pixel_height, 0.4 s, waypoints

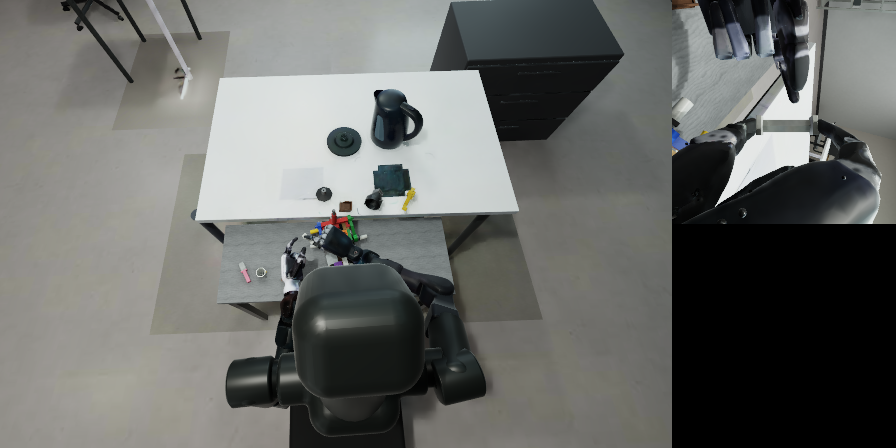R -103 984 367, -84 40 36, -41 -91 5, 47, tips -1 93 169, -4 160 182, -10 98 117, -31 99 119, -48 100 120. L -139 988 353, 58 -50 64, -56 32 76, 46, tips -7 107 159, -6 175 167, 8 110 110, 33 113 109, 41 114 111. Camera 1092, -1 92 40, 100 2 0

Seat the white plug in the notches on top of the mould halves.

R321239109456523487453t500500500 L270252128509490541506t500501500i500500500
